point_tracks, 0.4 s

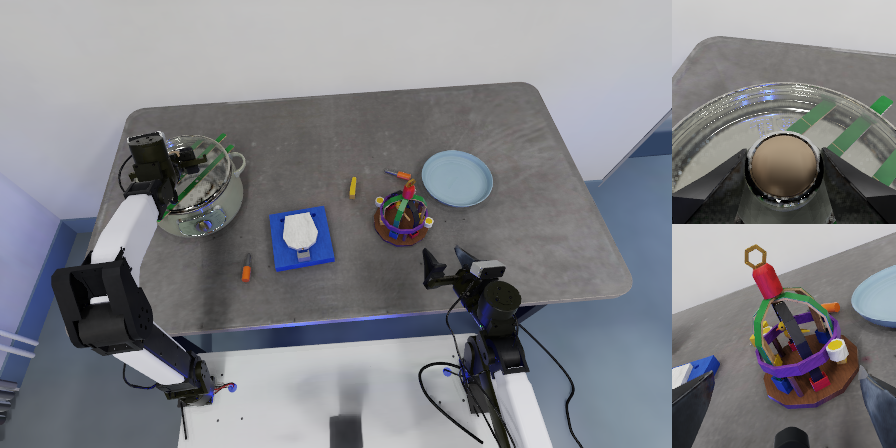R 235 62 836, -35 -69 64, 88 -1 47, 88. L -385 -157 901, -21 -44 87, 96 -24 11, 46. Camera 891, -2 -50 -87
0: (473.7, 295.7, 0.759)
1: (423.3, 253.0, 0.810)
2: (460.1, 250.7, 0.861)
10: (165.3, 174.5, 0.796)
11: (188.2, 155.0, 0.904)
12: (160.4, 161.1, 0.897)

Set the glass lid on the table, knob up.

10: (159.2, 163.2, 0.765)
11: (173.0, 143.5, 0.867)
12: (164.2, 145.4, 0.865)
